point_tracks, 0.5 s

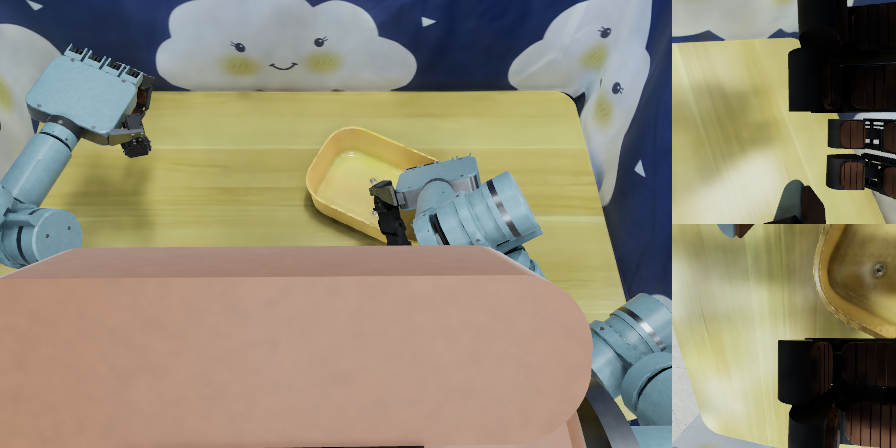R 137 18 844, 15 89 42, -55 43 -72, 142, tips -77 -43 123, -124 -202 94, -99 -215 89, -14 -81 61, 5 -92 53. L -300 -146 825, -18 42 89, -10 -91 41, 18, tips -72 83 100, -69 107 104, -47 120 105, -12 82 60, 8 91 52. Camera 846, 1 -44 -90
0: (419.5, 160.7, 0.794)
1: (448.2, 213.3, 0.902)
2: (401.8, 261.3, 0.786)
3: (-0.077, -0.043, 0.123)
4: (-0.124, -0.202, 0.094)
5: (-0.099, -0.215, 0.089)
6: (-0.014, -0.081, 0.061)
7: (0.005, -0.092, 0.053)
10: (118.4, 70.8, 0.718)
11: (133.0, 113.9, 0.833)
12: (131.6, 135.6, 0.817)
13: (-0.072, 0.083, 0.100)
14: (-0.069, 0.107, 0.104)
15: (-0.047, 0.120, 0.105)
16: (-0.012, 0.082, 0.060)
17: (0.008, 0.091, 0.052)

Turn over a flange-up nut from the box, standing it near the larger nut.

0: (420.6, 162.9, 0.797)
1: (449.3, 214.8, 0.907)
2: (401.7, 263.5, 0.789)
5: (-0.099, -0.214, 0.089)
6: (-0.014, -0.081, 0.062)
10: (118.6, 70.8, 0.718)
11: (133.1, 113.6, 0.833)
12: (131.7, 135.9, 0.817)
13: (-0.071, 0.083, 0.100)
15: (-0.047, 0.119, 0.105)
16: (-0.012, 0.082, 0.061)
17: (0.008, 0.092, 0.053)
